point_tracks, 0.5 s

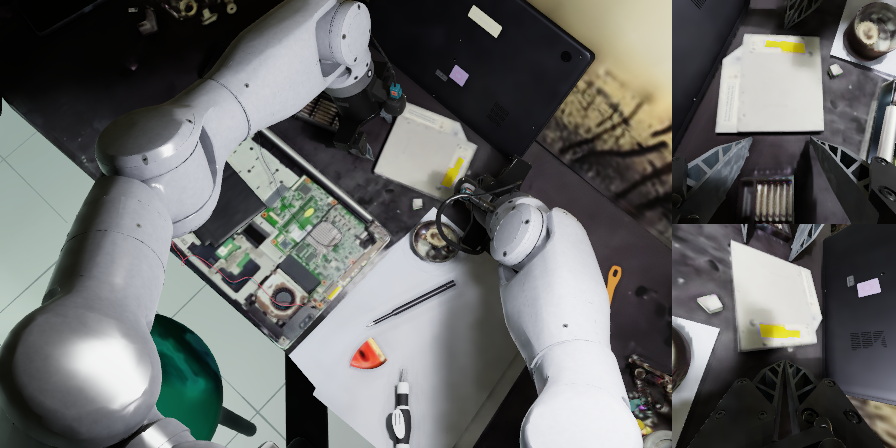R 209 -59 1171, -13 -36 92, 51 -82 -25, 0. L 60 -133 1195, 32 43 84, -40 87 -30, 68. Camera 1102, 0 -32 -95
0: (502.8, 212.7, 1.060)
1: (472.8, 190.2, 1.173)
2: (480.3, 178.9, 1.168)
10: (351.7, 91.1, 1.094)
11: (364.1, 161.2, 1.182)
12: (386.4, 112.8, 1.208)

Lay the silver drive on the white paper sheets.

0: (489.7, 209.1, 1.062)
1: (461.0, 186.8, 1.175)
2: (468.4, 175.6, 1.170)
10: (363.3, 96.5, 1.091)
11: (374.7, 166.2, 1.179)
12: (396.7, 117.8, 1.205)
